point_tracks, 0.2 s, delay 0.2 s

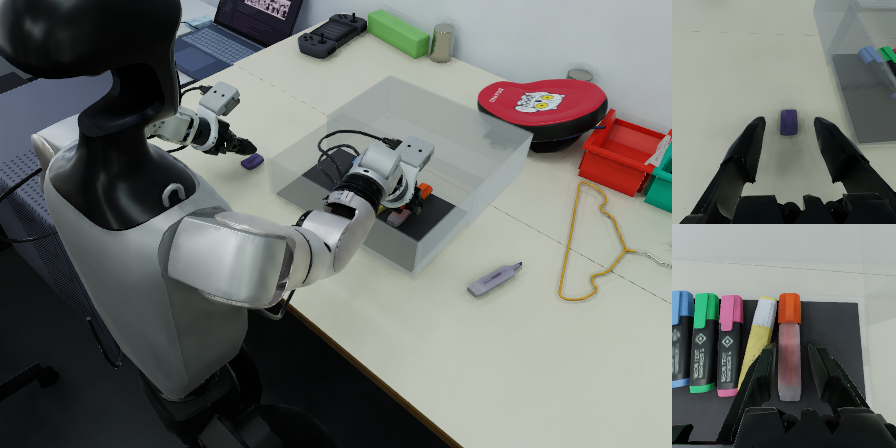R 126 -36 952, 37 20 91, 81 42 -42, 33. L -174 -150 1022, 53 5 85, 74 46 -49, 51. Camera 667, 0 -71 -70
0: (389.6, 184.2, 0.843)
1: (396.1, 196.8, 0.963)
2: (422.7, 209.2, 0.940)
10: (192.8, 130.1, 0.920)
11: (254.4, 150.4, 1.004)
12: (229.0, 135.4, 1.039)

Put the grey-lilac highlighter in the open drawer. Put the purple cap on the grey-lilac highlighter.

0: (385.2, 185.9, 0.779)
1: (393.1, 180.6, 0.899)
2: (423.2, 190.6, 0.881)
10: (192.9, 130.0, 0.920)
11: (254.5, 150.4, 1.004)
12: (229.2, 135.4, 1.039)
